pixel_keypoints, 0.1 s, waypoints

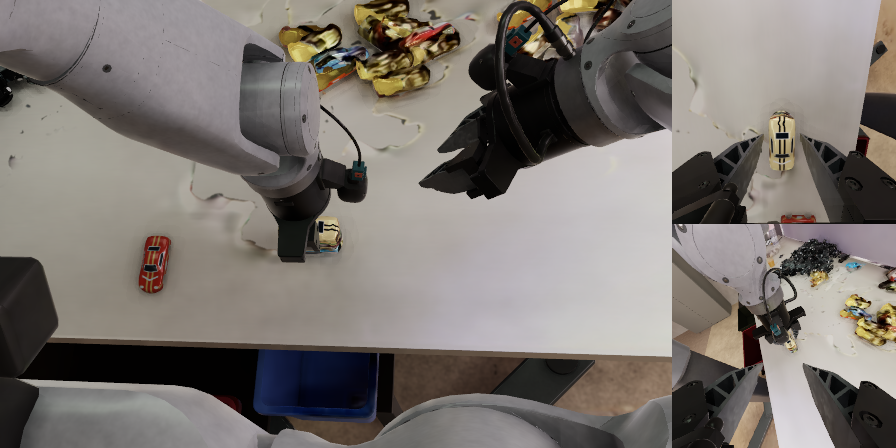R 92 -54 727, -62 26 74, 42 -68 59, 46. L -29 4 904, 16 38 91, -7 92 -38, 43. Camera 864, -16 -38 -91

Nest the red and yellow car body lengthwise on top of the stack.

R711337499588446497616371501 L446427484467541485473456487
